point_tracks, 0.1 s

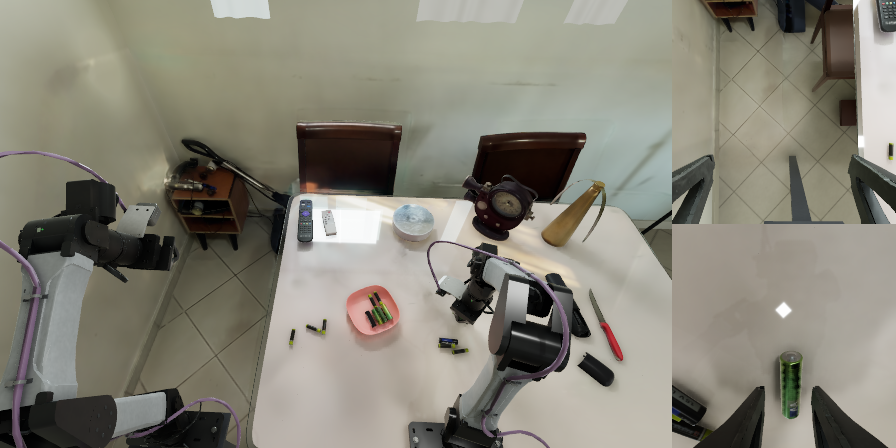R 353 254 914, 0 64 77, 70 -55 46, 30. L -391 66 702, 1 19 98, 100 5 -2, 90. Camera 885, 0 -64 -76
0: (476.8, 294.6, 0.822)
1: (458.1, 321.3, 0.902)
2: (467.5, 309.2, 0.925)
10: (115.7, 247.8, 0.584)
11: (178.4, 256.1, 0.701)
12: (127.8, 253.3, 0.703)

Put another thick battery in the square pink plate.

0: (476.0, 295.1, 0.828)
1: (457.4, 321.6, 0.908)
2: (466.9, 309.5, 0.931)
10: (115.6, 247.8, 0.584)
11: (178.4, 256.2, 0.701)
12: (127.7, 253.3, 0.703)
